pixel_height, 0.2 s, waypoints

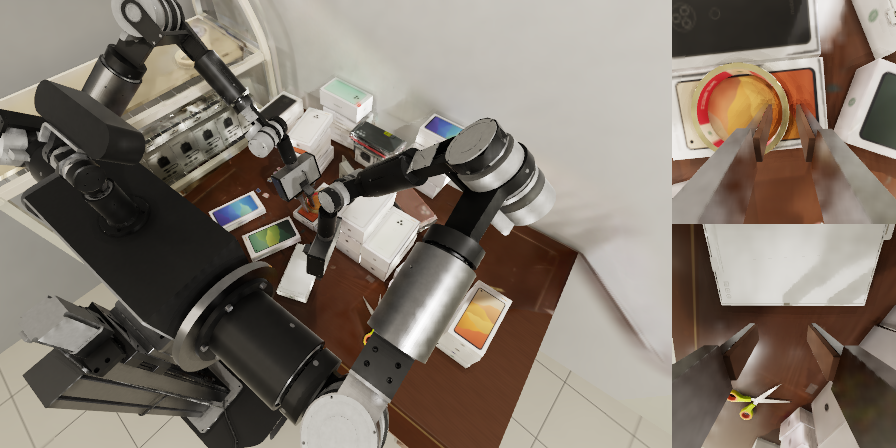R -39 844 380, -9 99 -10, 31 13 94, 44. L -88 869 620, 24 94 -23, -70 0 -72, 22. Camera 918, 0 85 53, 100 0 0

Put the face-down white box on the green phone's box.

R322269075500500500500 L308204059500500500500
